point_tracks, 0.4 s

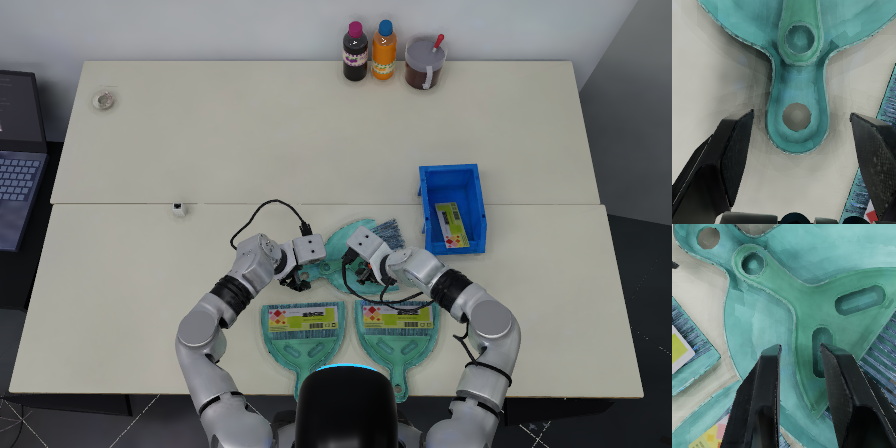R 52 89 1132, -45 10 89, 61 -69 39, 21. L -65 98 1147, 41 28 86, 27 87 -42, 56. Camera 1117, -2 -41 -91
0: (395.2, 266.9, 1.025)
1: (356.2, 276.8, 1.124)
2: (368.6, 261.6, 1.140)
10: (272.8, 259.1, 1.043)
11: (308.2, 290.3, 1.131)
12: (298.7, 256.1, 1.163)

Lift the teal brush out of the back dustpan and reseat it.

0: (395.2, 267.0, 1.025)
1: (356.1, 276.9, 1.124)
2: (368.7, 261.5, 1.140)
10: (273.0, 260.1, 1.052)
11: (306.4, 284.8, 1.145)
12: (300.2, 262.4, 1.166)
